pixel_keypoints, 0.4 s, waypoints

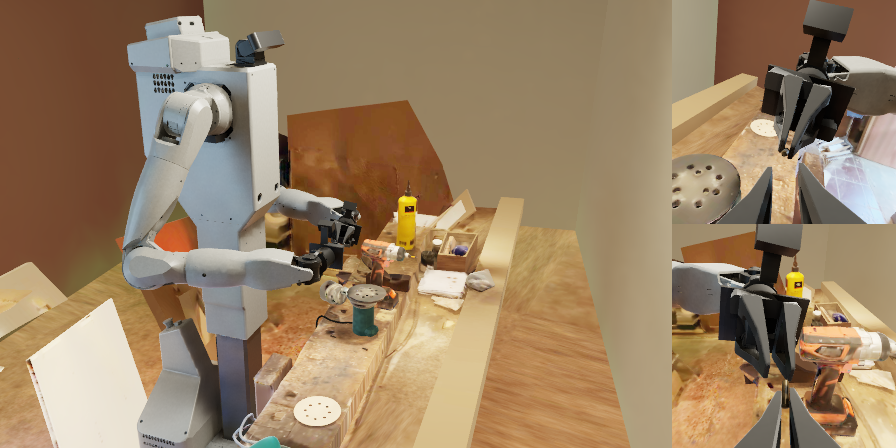R 3 70 1815, 36 -25 90, 93 12 -34, 5. L 13 55 1858, -14 36 -92, -97 -25 5, 17. Camera 944, 0 -94 -34

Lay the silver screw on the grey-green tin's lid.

R486553500498534499504536501 L508508491496527491511532490
